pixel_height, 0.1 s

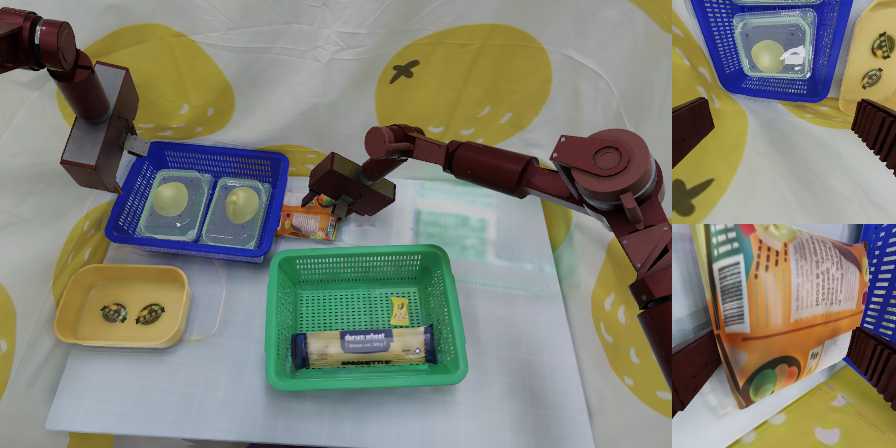R -30 849 554, -55 83 6, -83 -56 9, 82. L -359 592 480, -21 95 24, -12 21 -97, 92. Camera 890, 0 86 52, 100 0 0

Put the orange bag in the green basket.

R319208042500502509498 L122162298500500500499
